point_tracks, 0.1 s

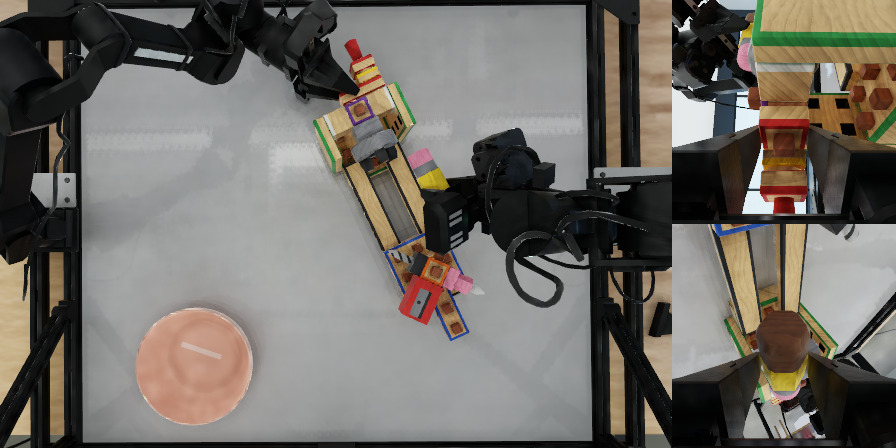R 132 -44 559, -60 -25 76, -79 37 -50, 34. L 20 -184 605, 84 55 0, -1 1 100, 31. Camera 716, -1 -1 -100
0: (523.9, 211.6, 0.468)
1: (451.6, 183.4, 0.573)
2: (423.6, 197.2, 0.546)
10: (278.7, 46.6, 0.605)
11: (349.4, 98.8, 0.631)
12: (351.0, 87.2, 0.580)

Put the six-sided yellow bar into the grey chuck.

0: (519.4, 213.3, 0.471)
1: (439.6, 189.0, 0.567)
2: (429.3, 194.1, 0.557)
10: (278.7, 46.7, 0.605)
11: (349.9, 95.5, 0.615)
12: (350.5, 91.1, 0.595)
